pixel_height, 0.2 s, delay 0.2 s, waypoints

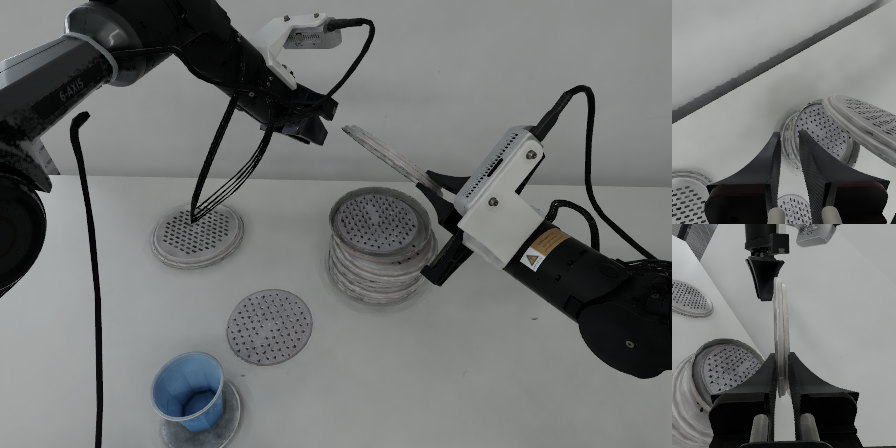R 119 284 342, -52 13 84, 55 -70 45, 12. L -26 292 454, 55 77 33, 76 -29 -58, 16. Camera 496, 2 71 70, 100 -3 0

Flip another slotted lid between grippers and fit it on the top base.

R431189209535493443488 L315135198503504503501
